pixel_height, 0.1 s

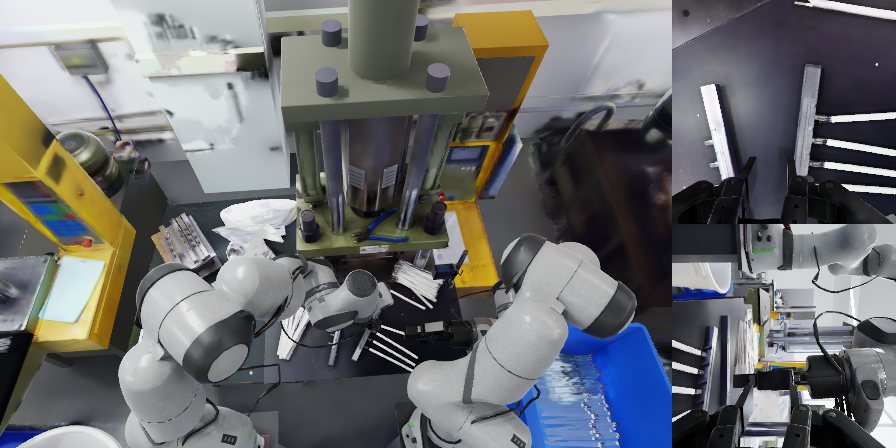R 184 1142 352, -100 0 2, 0 -100 1, 36. L 40 1202 398, 1 100 6, 93 1 -37, 30. Camera 1327, -2 85 53, 100 2 0

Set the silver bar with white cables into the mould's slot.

R409333186500500500499 L363327117494508502501
